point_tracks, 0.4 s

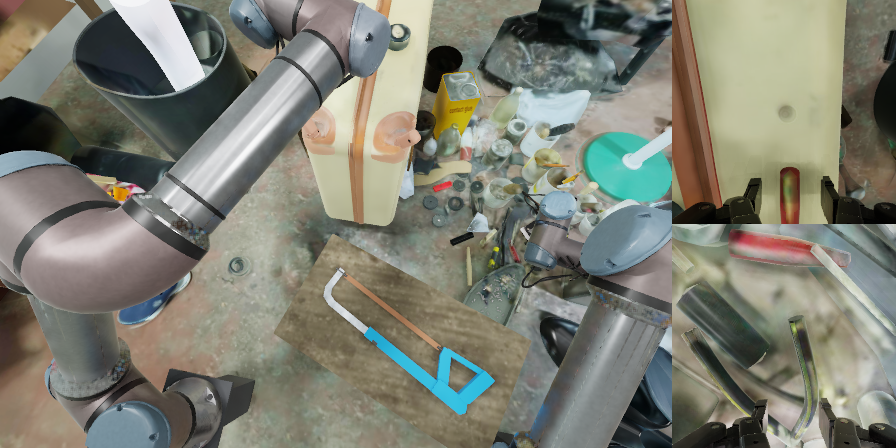R 709 27 1068, 50 24 83, -33 -83 44, 44. L 2 -396 705, 15 0 99, -97 -20 15, 50. Camera 1129, -8 -33 -94
0: (553.0, 223.3, 0.968)
1: (556.9, 240.5, 1.054)
2: (544.8, 224.0, 1.082)
10: (327.0, 5.4, 0.587)
11: (321.5, 40.5, 0.711)
12: (352.6, 44.2, 0.700)

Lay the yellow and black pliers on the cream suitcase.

0: (547.6, 226.8, 1.001)
1: (551.2, 243.4, 1.087)
2: (539.7, 227.4, 1.115)
10: (297.5, -22.1, 0.509)
11: (297.2, 22.5, 0.633)
12: (331.8, 26.3, 0.622)
